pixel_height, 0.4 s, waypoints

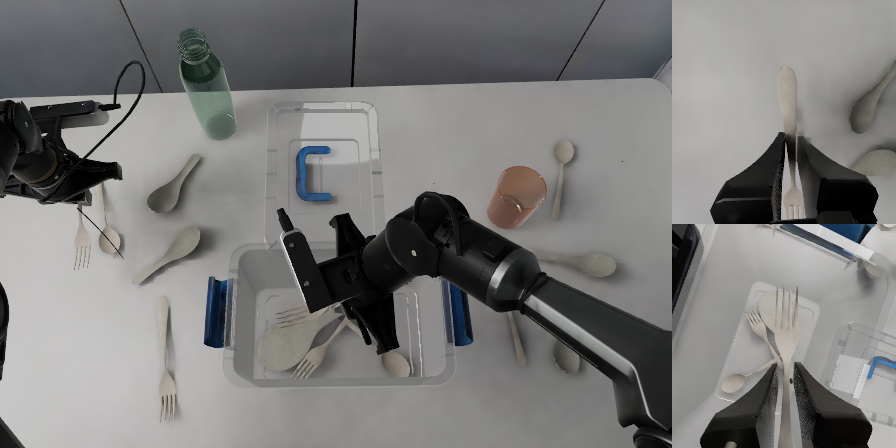R 5 687 199, -35 94 -1, -33 -12 94, 14. L -378 749 373, -3 99 13, 98 0 18, 9. Camera 834, 0 92 40, 100 0 0

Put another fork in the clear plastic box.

R336327084501461501486 L102197131506520502491
